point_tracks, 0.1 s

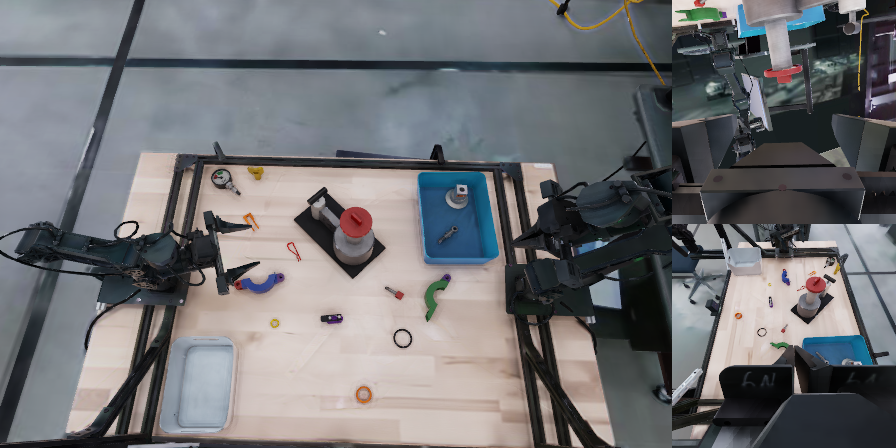R 334 36 751, -65 29 70, 4 -91 42, 0. L -190 48 917, 96 -21 20, -26 -93 25, 80. Camera 1031, 1 -42 -91
0: (590.6, 224.5, 0.667)
1: (520.1, 248.9, 0.747)
2: (518.5, 238.7, 0.755)
10: (195.1, 257.8, 0.893)
11: (245.9, 224.7, 0.930)
12: (255.0, 267.2, 0.904)

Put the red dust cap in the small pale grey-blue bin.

0: (585.8, 224.9, 0.668)
1: (515.8, 249.3, 0.748)
2: (514.2, 239.1, 0.756)
